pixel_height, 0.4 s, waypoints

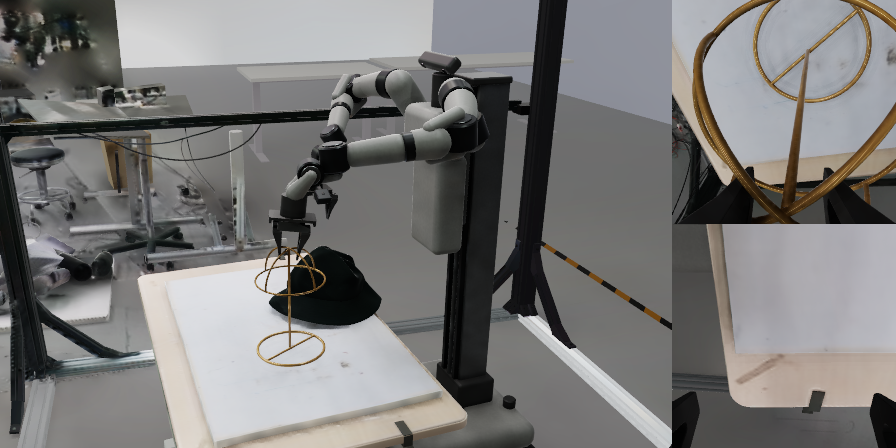R -69 698 1978, -2 100 -1, -94 -2 -34, 89. L -105 591 1424, -11 99 -7, 99 12 8, 35. Camera 891, 0 34 94, 100 0 0

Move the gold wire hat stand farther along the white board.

L299266294500491500465
